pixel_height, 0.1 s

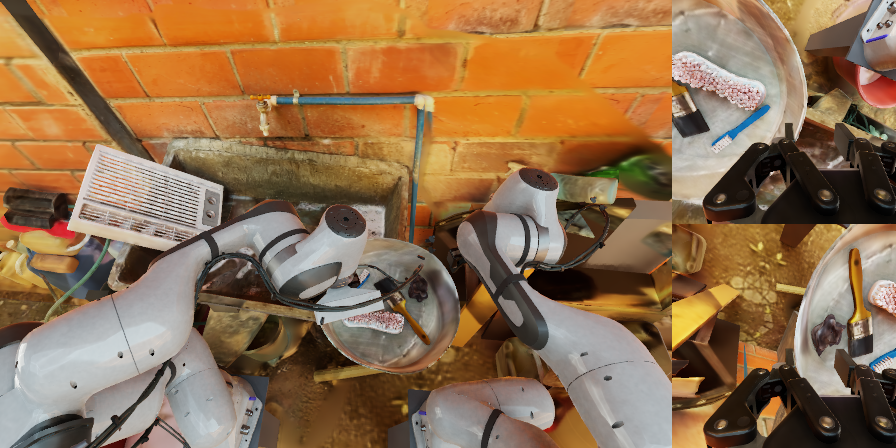R 342 847 412, -9 100 -2, -95 -10 -28, 49. L -6 839 313, -10 99 -2, -96 -10 -28, 48. Camera 1187, 2 85 53, 100 -2 0

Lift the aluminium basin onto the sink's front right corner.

done
